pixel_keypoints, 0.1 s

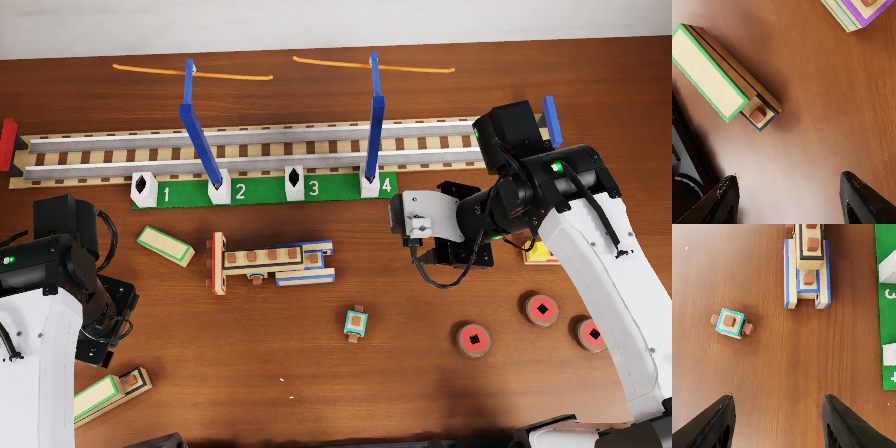R 110 26 730, -54 30 78, -7 -95 32, 44. L -300 146 731, -15 43 89, 25 -85 46, 50. Camera 899, 0 -37 -93

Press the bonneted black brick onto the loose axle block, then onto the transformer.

R652487500586567499580493501 L245642504269642502258725500
